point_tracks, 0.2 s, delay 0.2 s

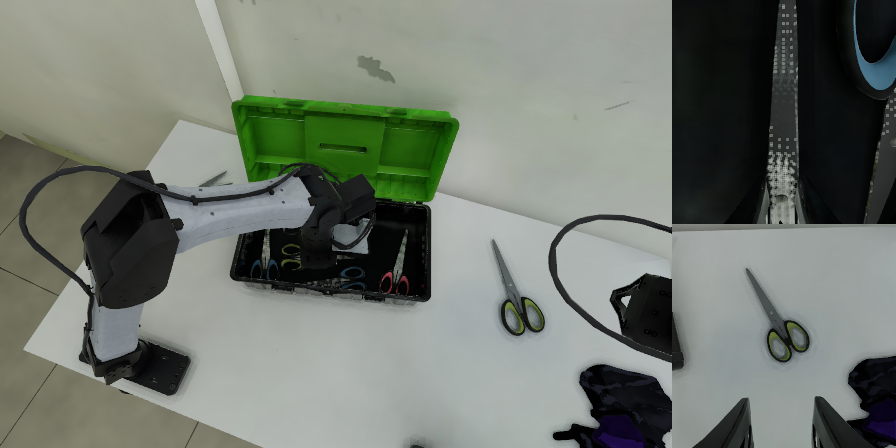R 343 90 402, 15 -4 99, 94 30 -14, 32. L -38 66 729, -4 44 90, 8 90 -44, 15. Camera 718, 0 -42 -91
0: (738.6, 340.9, 0.283)
1: (612.3, 295.1, 0.405)
2: (660.1, 310.0, 0.398)
10: (317.2, 231.6, 0.622)
11: (318.3, 264.0, 0.722)
12: (317.3, 248.3, 0.737)

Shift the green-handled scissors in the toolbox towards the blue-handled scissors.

0: (738.8, 341.0, 0.283)
1: (612.8, 295.2, 0.405)
2: (659.8, 309.9, 0.398)
10: (316.1, 232.7, 0.610)
11: (320.1, 260.5, 0.715)
12: (318.6, 251.4, 0.723)
